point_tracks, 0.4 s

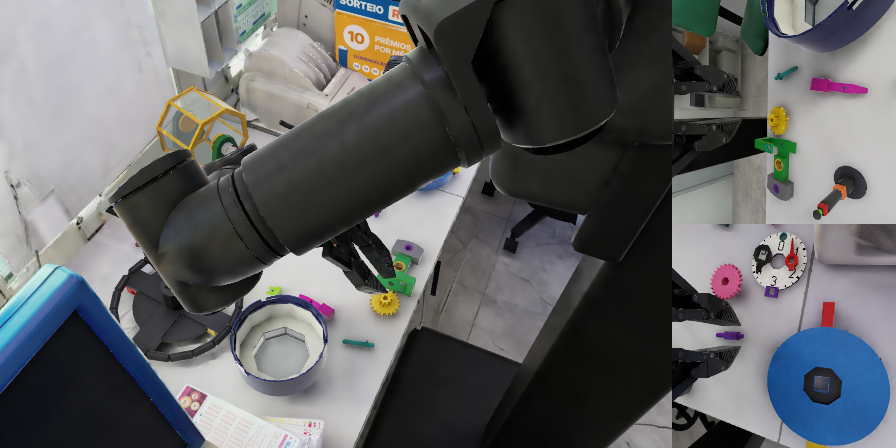R 91 -62 1110, -5 75 66, 97 20 -16, 28. L 72 89 889, 58 71 41, 44 -69 57, 29. Camera 847, 0 -64 -77
0: (389.1, 140.6, 1.031)
1: (370.5, 190.2, 1.114)
2: (394.2, 194.8, 1.106)
10: (337.9, 226.5, 0.841)
11: (387.8, 269.1, 0.903)
12: (375.5, 292.1, 0.875)

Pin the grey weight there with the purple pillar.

0: (388.0, 145.9, 1.039)
1: (370.0, 194.5, 1.122)
2: (393.1, 199.4, 1.114)
10: (338.0, 226.4, 0.840)
11: (387.8, 269.0, 0.903)
12: (375.4, 292.1, 0.875)
